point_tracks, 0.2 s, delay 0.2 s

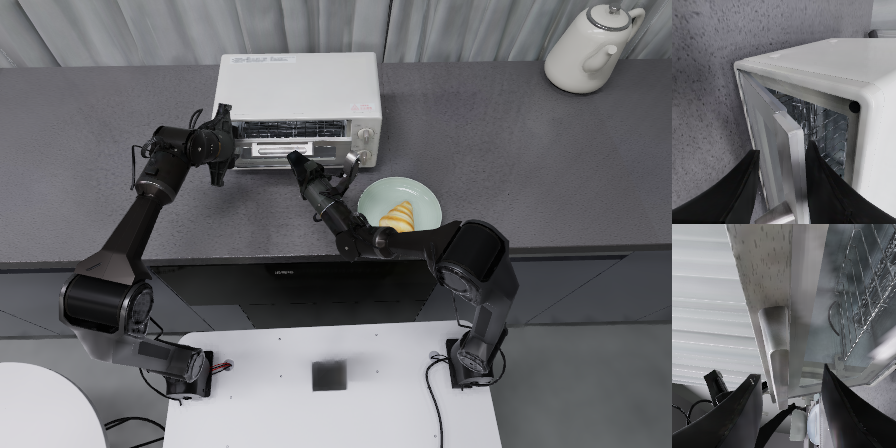R -82 -129 856, -58 -76 30, 3 35 93, 39. L -213 -164 856, 15 -19 97, 16 -96 -22, 32. Camera 848, 0 -48 -88
0: (329.5, 204.8, 0.819)
1: (294.9, 154.7, 0.828)
2: (298.2, 168.7, 0.883)
10: (207.5, 145.8, 0.739)
11: (234.9, 132.7, 0.850)
12: (232.3, 157.9, 0.861)

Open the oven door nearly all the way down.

0: (346.2, 215.5, 0.802)
1: (308.5, 165.4, 0.813)
2: (312.6, 181.6, 0.875)
10: (207.5, 145.8, 0.739)
11: (235.0, 132.7, 0.850)
12: (232.3, 157.9, 0.861)
